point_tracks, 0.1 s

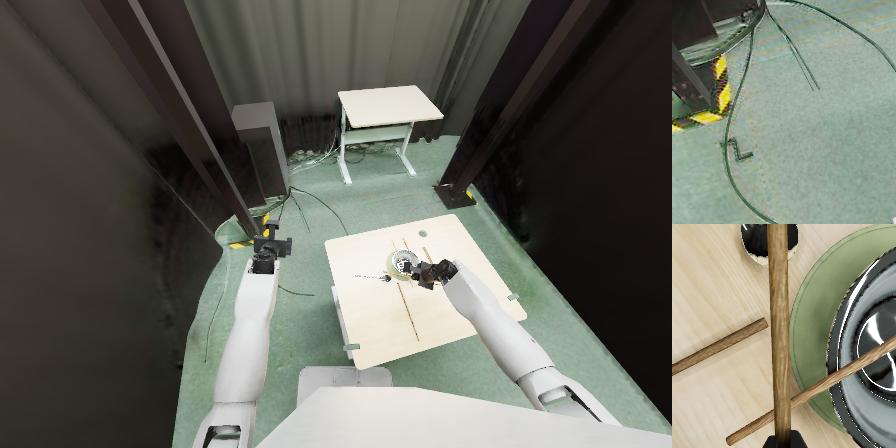R 341 236 925, -27 35 90, 28 -86 42, 5. L -238 61 841, -10 -30 95, 99 9 13, 89. Base. Camera 999, 1 -57 -82
0: (432.7, 274.3, 0.818)
1: (413.6, 280.9, 0.920)
2: (414.3, 275.3, 0.931)
10: (269.9, 252.2, 0.727)
11: (289.9, 240.5, 0.848)
12: (261.7, 238.3, 0.834)
base: (0.000, 0.000, 0.000)

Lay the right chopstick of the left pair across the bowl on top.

0: (430.3, 270.3, 0.837)
1: (412.0, 277.7, 0.938)
2: (412.1, 273.3, 0.947)
10: (269.8, 252.2, 0.727)
11: (289.9, 240.5, 0.848)
12: (261.7, 238.3, 0.834)
